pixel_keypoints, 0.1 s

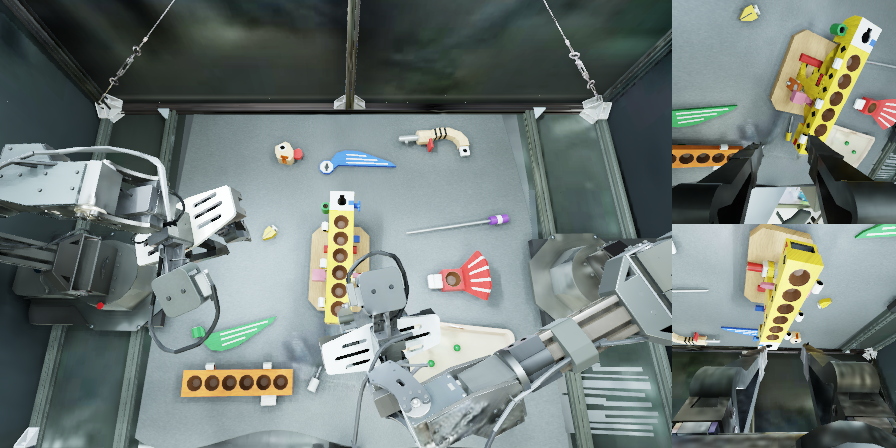R 35 119 576, -21 -34 92, -97 20 -15, 30. L -149 26 571, 38 31 87, 87 -42 -24, 31. Camera 828, 0 -32 -95

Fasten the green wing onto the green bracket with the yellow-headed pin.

R541723534535635528501646529 L331482480410509485380538482
